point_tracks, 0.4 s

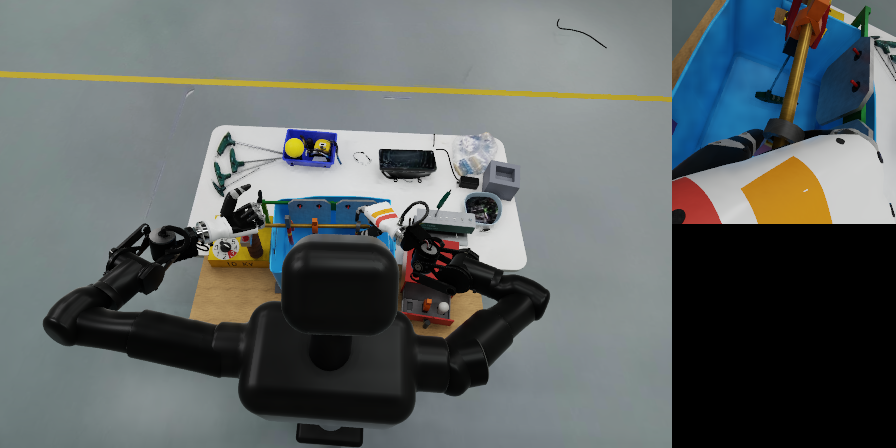R 63 8 1190, -75 30 59, -21 -95 22, 31, tips -41 125 185, -43 177 203, -47 126 145, -65 132 133, -87 137 128. L -209 -88 1045, 39 -91 11, 56 33 76, 31, tips 36 105 197, 39 171 208, 41 119 149, 61 124 139, 84 127 136. Camera 1284, 2 -50 -87
0: (391.9, 213.6, 1.119)
1: (359.7, 235.1, 1.184)
2: (355.8, 218.2, 1.196)
3: (-0.041, 0.125, 0.185)
4: (-0.043, 0.177, 0.203)
5: (-0.047, 0.126, 0.145)
6: (-0.065, 0.132, 0.133)
7: (-0.087, 0.137, 0.128)
10: (234.7, 232.8, 1.032)
11: (261.2, 193.5, 1.064)
12: (246.9, 185.7, 1.026)
13: (0.036, 0.105, 0.197)
14: (0.039, 0.171, 0.208)
15: (0.041, 0.119, 0.149)
16: (0.061, 0.124, 0.139)
17: (0.084, 0.127, 0.136)

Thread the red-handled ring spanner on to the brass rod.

0: (376.0, 213.8, 1.118)
1: (343.4, 230.3, 1.186)
2: (341.9, 223.7, 1.190)
10: (234.6, 232.8, 1.033)
11: (262.1, 194.1, 1.067)
12: (245.9, 185.1, 1.023)
14: (0.039, 0.170, 0.208)
